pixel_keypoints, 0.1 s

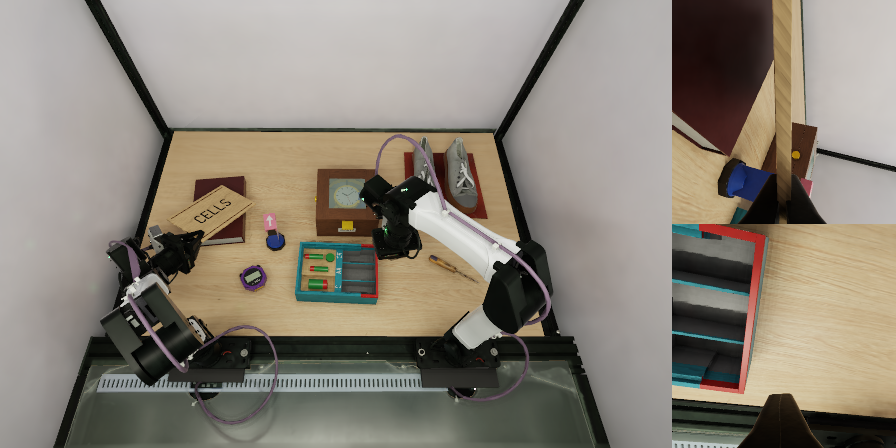R 137 76 890, 2 52 86, 99 -15 6, 0. L -355 29 949, 45 -56 69, 11 -74 -67, 5. Camera 961, 1 -50 -86

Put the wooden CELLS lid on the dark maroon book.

R562510500 L327561514360511514360518509
